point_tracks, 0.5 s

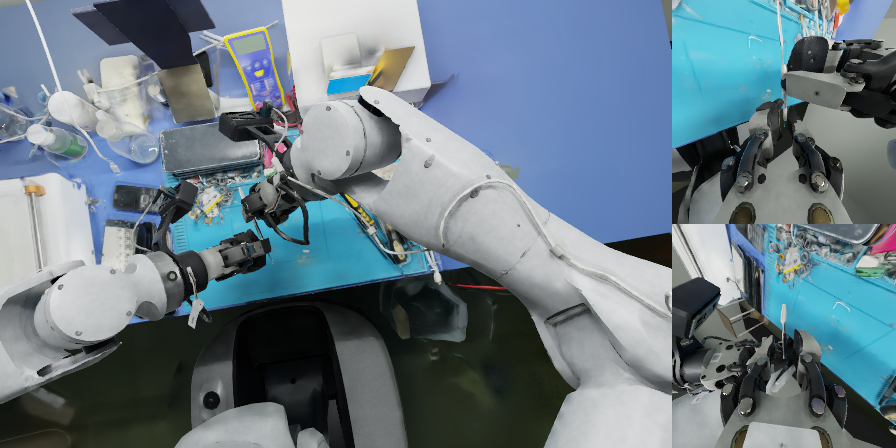R -125 -16 593, -61 30 73, 69 -26 68, 24. L -113 35 593, 62 -23 75, 68 -32 -66, 5. Camera 711, 0 -4 -100
0: (296.2, 183.5, 0.505)
1: (242.0, 217.1, 0.578)
2: (266.1, 210.0, 0.608)
10: (191.5, 272.0, 0.503)
11: (266.5, 244.5, 0.585)
12: (257.6, 249.1, 0.601)

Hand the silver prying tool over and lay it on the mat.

0: (318.1, 172.9, 0.482)
1: (265.5, 208.8, 0.565)
2: (290.4, 199.6, 0.592)
10: (194.5, 277.8, 0.506)
11: (260.1, 254.2, 0.604)
12: (251.5, 258.1, 0.614)
